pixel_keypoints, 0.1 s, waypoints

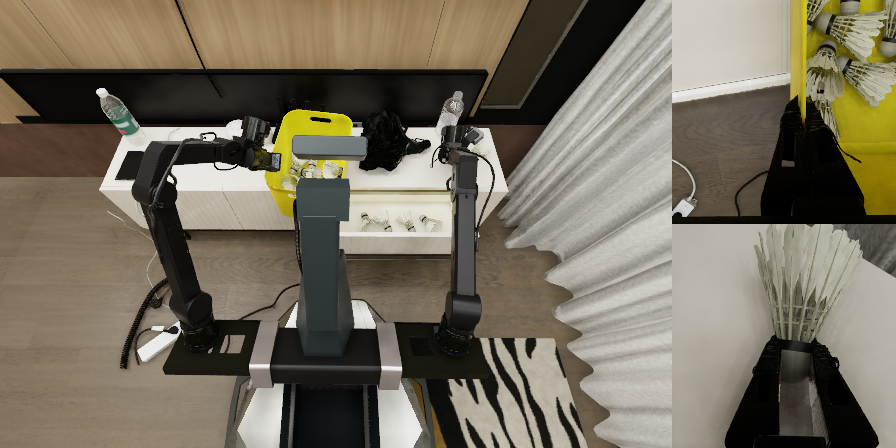R 504 -256 1194, 70 -19 69, 58 70 -41, 19. L -199 -186 980, 14 -10 99, 99 12 -13, 3. Camera 950, 0 -48 -88

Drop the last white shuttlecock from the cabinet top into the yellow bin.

R621390471634385469638390476 L421403499438410499434409498
